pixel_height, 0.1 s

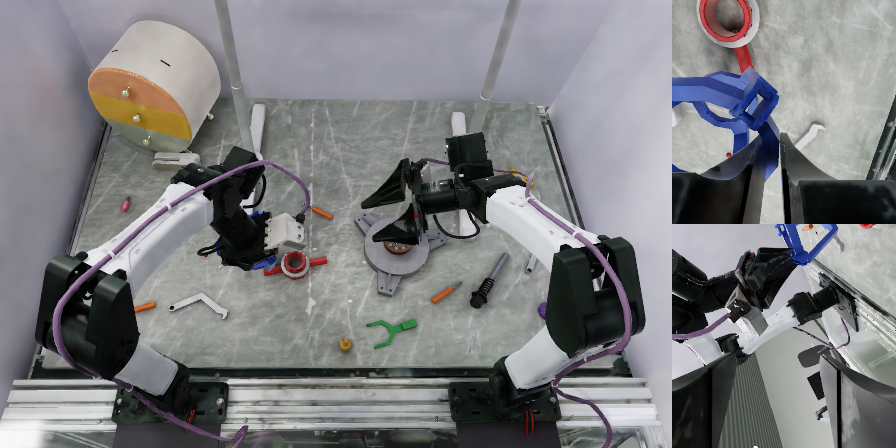R 95 744 451, -94 35 2, 32 87 -39, 69. L -132 837 407, 36 93 -3, 3 -4 -100, 11. Camera 954, 3 86 51, 100 -4 0

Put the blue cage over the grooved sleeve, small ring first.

R374218210500500500501 L269263118500505494489
